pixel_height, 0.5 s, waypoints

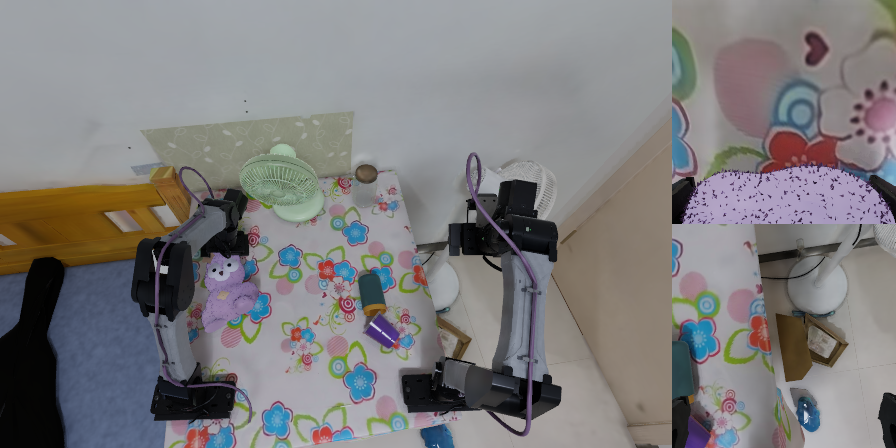R 310 706 400, -2 88 47, 100 1 1, 90. L -333 956 495, -28 96 3, 95 27 18, 79. Camera 1312, 0 85 53, 100 0 0

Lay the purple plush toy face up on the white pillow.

R472241606 L189253386478494494460
